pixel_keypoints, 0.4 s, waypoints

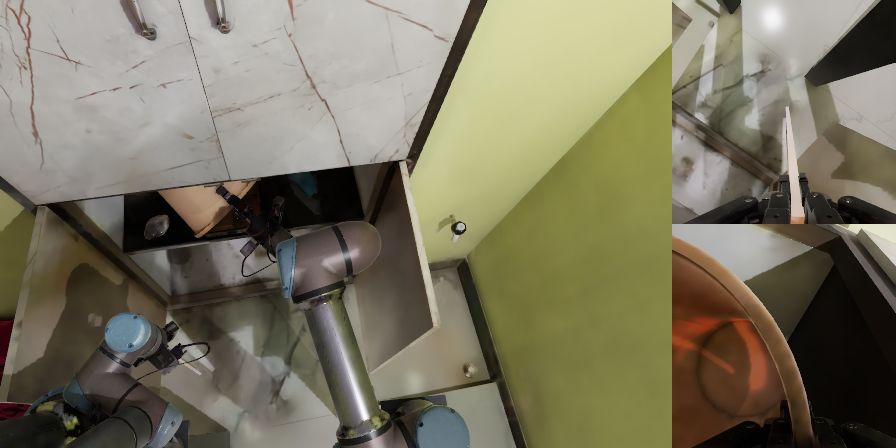R -300 -86 1247, -72 -67 -15, 24 -4 -97, 10. L -441 309 1193, -13 33 94, -70 64 -32, 9. Camera 2183, 7 -38 -92

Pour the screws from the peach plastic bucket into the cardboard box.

R422500502388454496388453504 L315675500323686501330678499
